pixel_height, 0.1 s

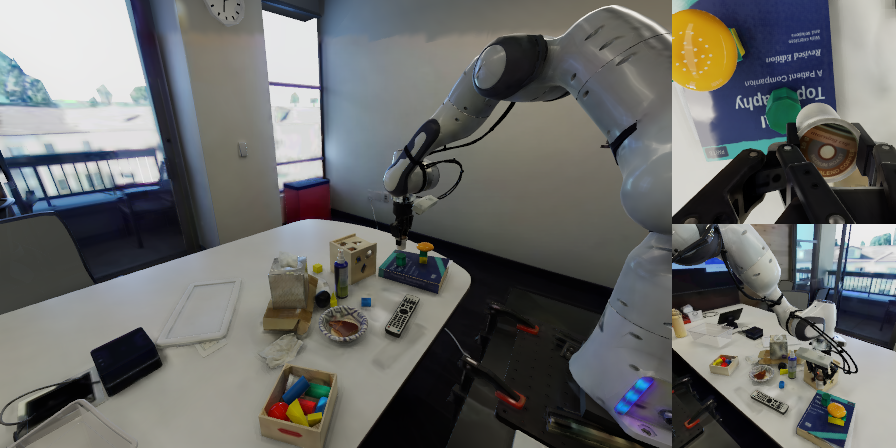R 245 445 953, 4 100 3, -66 5 -75, 40. Camera 617, -1 36 93, 100 2 0

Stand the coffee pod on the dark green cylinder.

R402243148500498496460
